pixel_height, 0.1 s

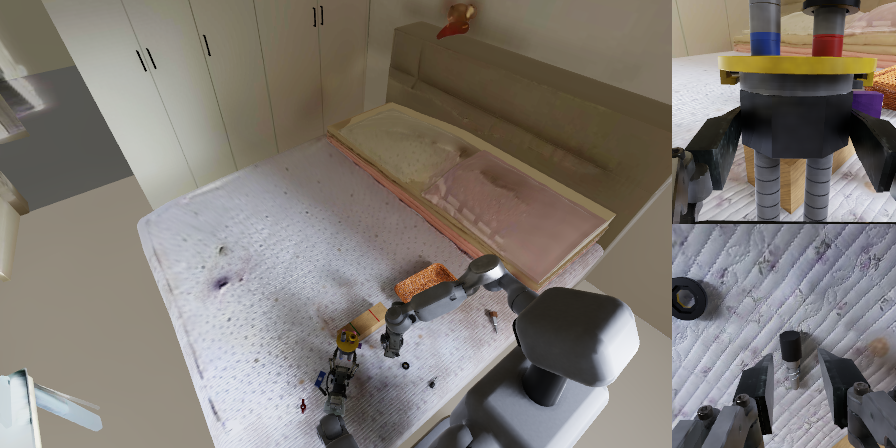R 226 1452 641, 1 100 6, -99 0 16, 33. L 42 1358 608, 19 -3 98, 98 4 -19, 64. Camera 1495, 0 73 69, 100 0 0

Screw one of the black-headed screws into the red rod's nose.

R389351030500500500499 L346348137500500500480
